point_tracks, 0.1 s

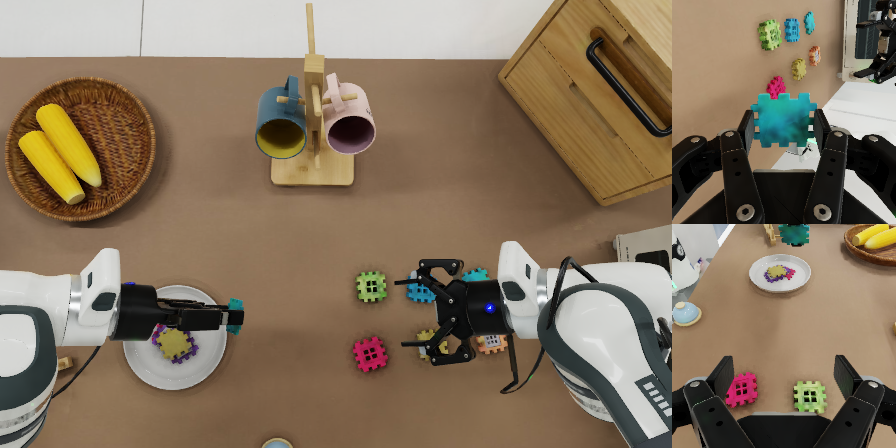R 97 135 712, -83 16 53, -9 -98 15, 87. L -159 137 704, 82 14 55, 56 -1 -83, 54. Camera 911, 1 -15 -99
0: (478.1, 308.2, 0.648)
1: (403.7, 349.2, 0.704)
2: (395.8, 277.8, 0.720)
10: (146.6, 312.6, 0.638)
11: (239.7, 319.1, 0.673)
12: (221.4, 311.7, 0.735)

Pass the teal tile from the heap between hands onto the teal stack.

0: (458.1, 300.9, 0.647)
1: (379.5, 344.4, 0.684)
2: (371.6, 270.7, 0.698)
10: (160.1, 307.1, 0.638)
11: (252.2, 310.7, 0.659)
12: (242.2, 305.5, 0.715)
